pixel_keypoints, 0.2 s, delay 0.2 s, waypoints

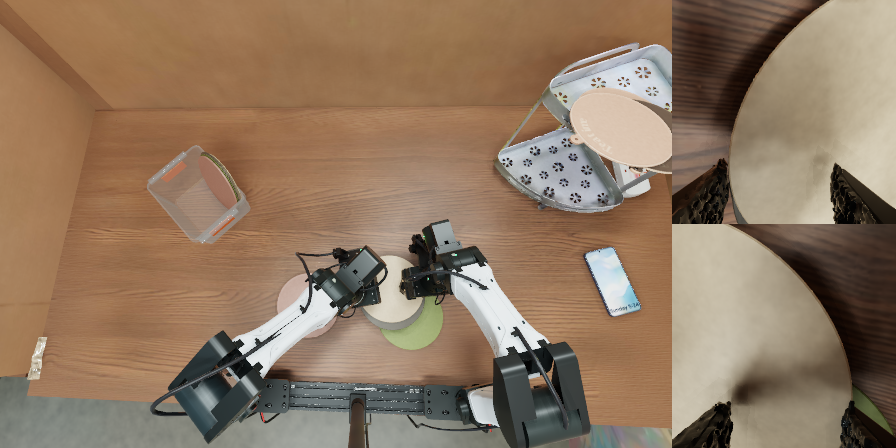R 189 149 886, -22 32 92, 97 -7 25, 52. L 71 165 884, 36 21 91, 92 -25 -30, 49. Camera 945, -6 -27 -96

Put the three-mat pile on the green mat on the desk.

R614607468571622462594616470 L540625452572623448547629455
